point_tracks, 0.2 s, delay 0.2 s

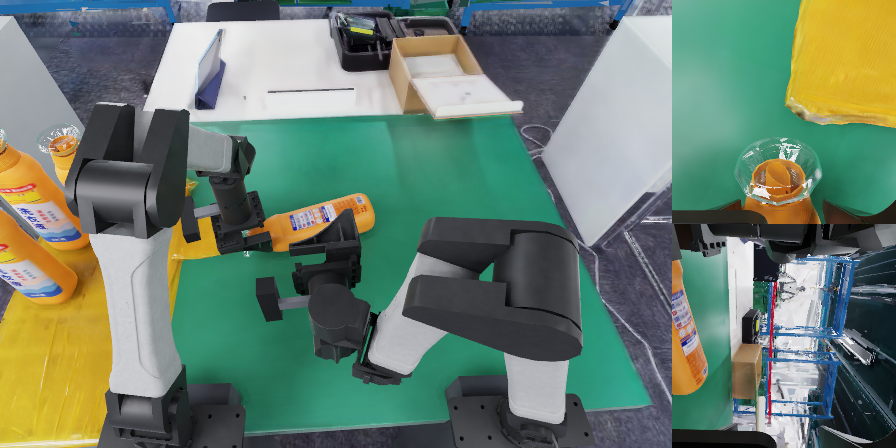R 21 9 635, -12 -80 59, -1 -59 -81, 74. L -151 22 844, -1 59 80, -33 -76 56, 74. Camera 736, 1 -58 -81
0: (360.6, 297.2, 0.564)
1: (348.5, 245.4, 0.673)
2: (349.4, 211.5, 0.597)
10: (256.9, 197.9, 0.748)
11: (260.4, 217.6, 0.870)
12: (270.5, 251.8, 0.818)

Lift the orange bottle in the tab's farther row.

0: (360.6, 297.2, 0.565)
1: (348.5, 245.5, 0.673)
2: (349.3, 211.5, 0.597)
10: (258.1, 203.2, 0.761)
11: (261.4, 223.3, 0.882)
12: (271.0, 256.1, 0.829)
